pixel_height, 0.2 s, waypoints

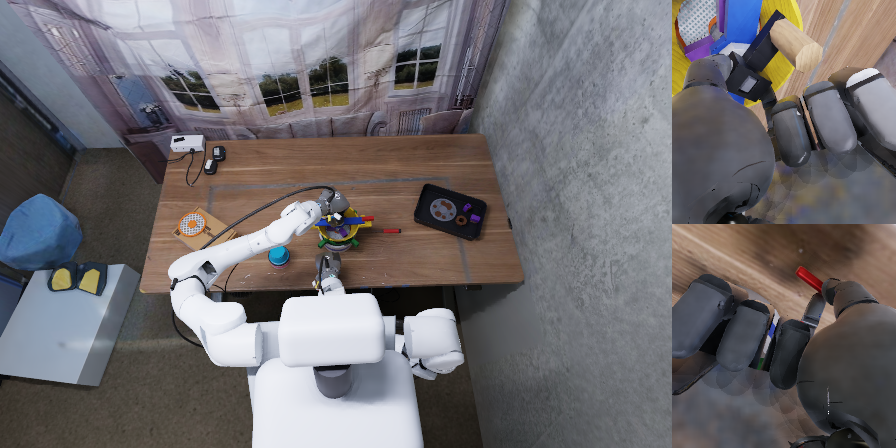R -65 1300 472, 4 100 4, -14 5 -99, 3, tips -42 -160 225, -44 -170 227, -17 -148 130, 6 -146 128, 25 -145 122. L -4 1155 619, -23 96 16, 45 -4 89, 32, tips -79 145 219, -81 188 220, -37 148 124, -17 150 123, 3 155 118. Camera 1335, -1 89 46, 100 1 0

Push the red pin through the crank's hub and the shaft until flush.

R321271035500500500497t500501500m500500500r500500500 L336218178499513501468t500500500i500499500m500500500r500500500
